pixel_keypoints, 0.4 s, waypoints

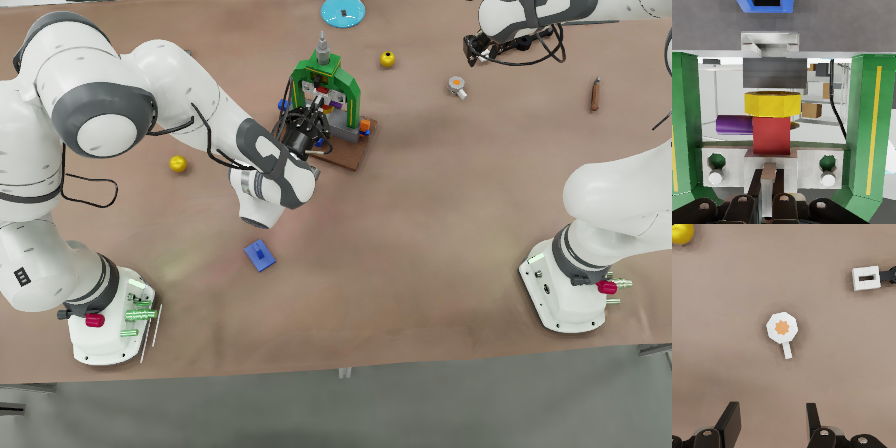R 362 -411 1128, 0 29 96, 95 -31 9, 51. L -44 -298 1124, 38 -85 37, -93 -34 17, 9. Camera 1057, -1 -41 -91

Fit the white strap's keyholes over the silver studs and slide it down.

R661202500633259500657249500 L463377500474317501491324499
